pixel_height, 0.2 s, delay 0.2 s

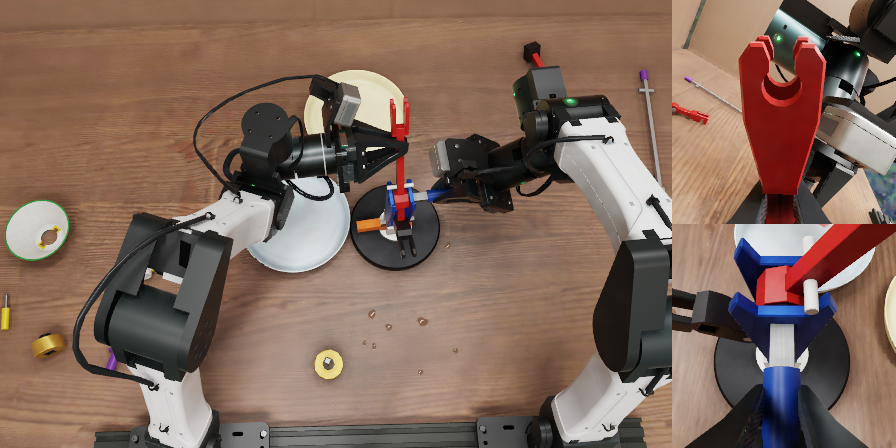R 141 777 311, -69 72 -6, -11 -2 99, 17. L 75 701 350, 99 0 12, 11 -50 -86, 12. Camera 917, -1 95 32, 100 1 0

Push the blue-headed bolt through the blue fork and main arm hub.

R436194141499500501483 L399146216500500500488
